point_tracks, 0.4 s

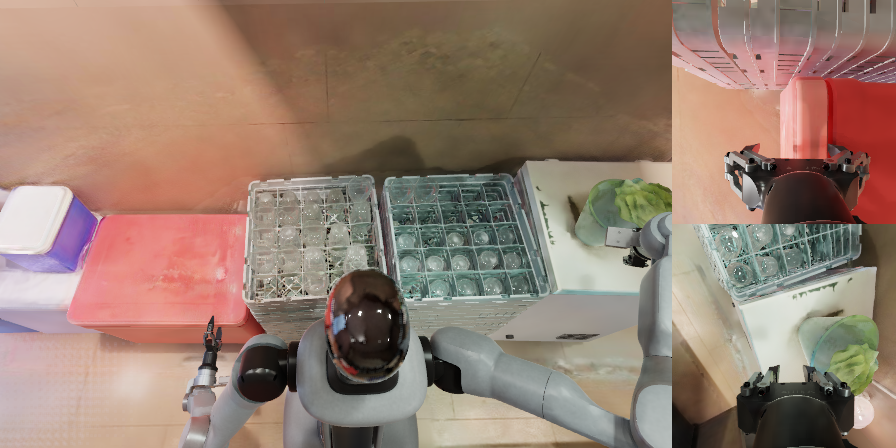R 755 70 977, 41 14 90, 20 -98 6, 37. L -461 372 1457, 0 -84 54, 1 54 84, 101. Camera 1942, -1 -47 -88
0: (641.9, 247.0, 0.868)
1: (625.1, 261.7, 0.975)
2: (628.6, 240.1, 0.978)
10: (211.2, 351.8, 1.391)
11: (221.0, 325.0, 1.507)
12: (212.5, 314.7, 1.406)

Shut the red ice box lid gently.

0: (641.7, 246.9, 0.869)
1: (625.0, 261.9, 0.975)
2: (628.5, 239.9, 0.979)
10: (211.1, 359.5, 1.394)
11: (220.6, 332.2, 1.510)
12: (212.1, 322.4, 1.408)
